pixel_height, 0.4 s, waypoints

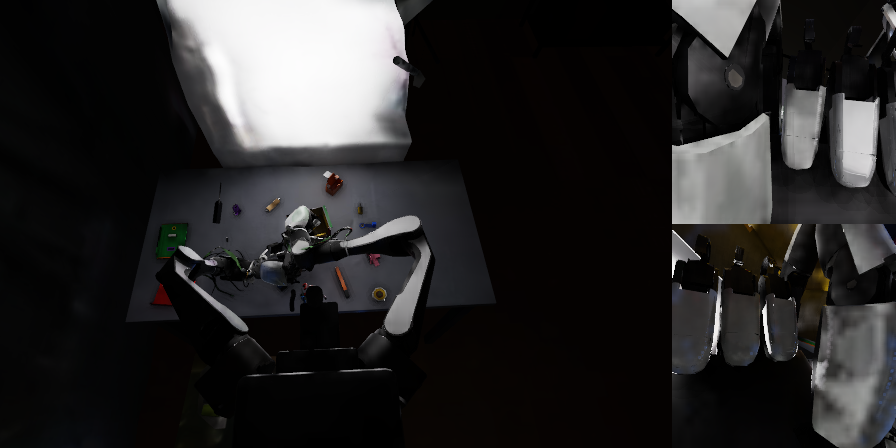R -65 1109 562, 1 100 0, 33 0 -94, 5, tips 40 88 67, 41 58 73, 24 76 9, 40 74 -4, 55 73 -17. L -110 1167 506, 63 72 30, 74 -44 -51, 0, tips 34 -82 67, 32 -56 70, 19 -71 12, 33 -72 -1, 47 -71 -13. Camera 1194, 1 88 48, 100 -1 0

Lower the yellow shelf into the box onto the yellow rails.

R313236098500500500516t500505502i500497501 L299263006497500507500t500500500i500500500
